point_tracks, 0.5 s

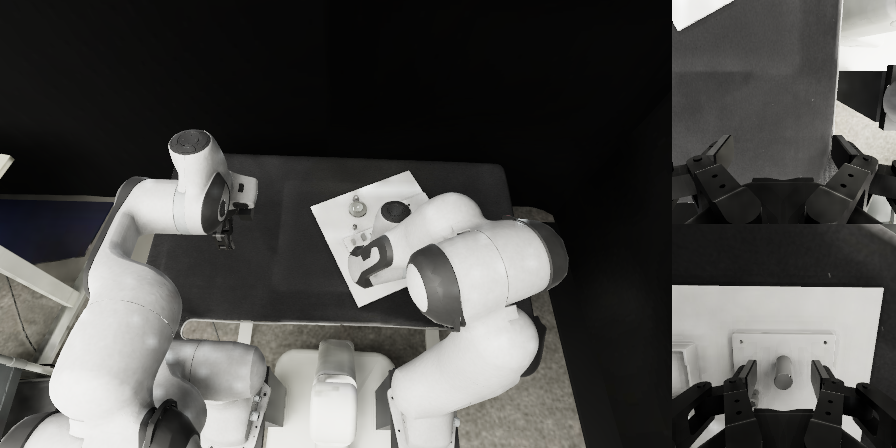R 132 128 1209, -2 48 88, -91 35 -21, 49. L -251 13 972, 0 47 88, -3 88 -47, 85. Camera 1177, 1 -48 -88
0: (384.5, 249.5, 1.104)
1: (389.6, 262.1, 1.216)
2: (369.4, 270.6, 1.202)
10: (220.5, 203.9, 0.866)
11: (229.6, 249.1, 0.947)
12: (236.1, 210.7, 0.996)

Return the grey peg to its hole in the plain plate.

0: (382.9, 249.2, 1.114)
1: (388.6, 262.0, 1.226)
2: (368.4, 270.3, 1.212)
